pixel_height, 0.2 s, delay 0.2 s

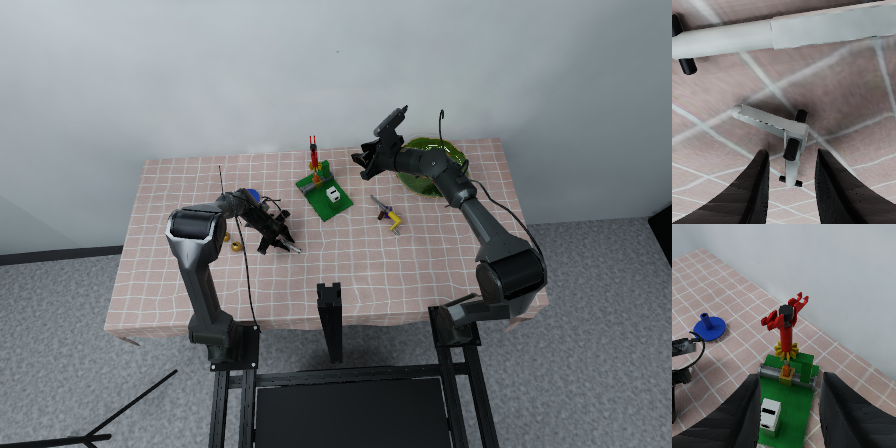R 50 707 565, -67 50 55, 64 0 77, 32. L -164 992 448, 48 86 -18, 47 -8 88, 23. Camera 1011, -2 89 46, 100 2 0

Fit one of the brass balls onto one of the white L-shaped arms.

R361153304500500500501 L288245018501500500477
